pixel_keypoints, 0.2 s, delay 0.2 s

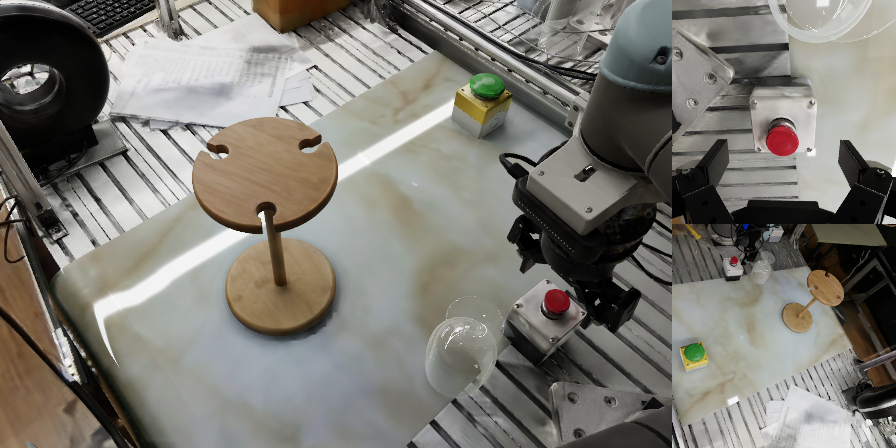R 262 83 679, 14 51 85, -60 -64 48, 87. Camera 709, 1 -60 -80

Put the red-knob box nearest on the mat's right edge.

R729573590741677581680592573
